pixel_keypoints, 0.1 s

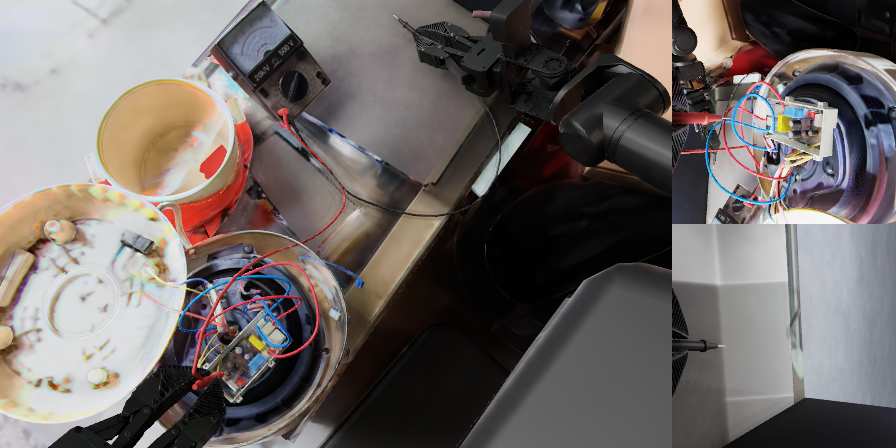R 137 -306 995, -66 -48 58, 69 -70 20, 8. L -115 140 548, 42 -38 82, -83 -52 18, 8. Camera 907, 0 -29 -96

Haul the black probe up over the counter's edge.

R652249435585218441593205439 L277867500364723499381742501
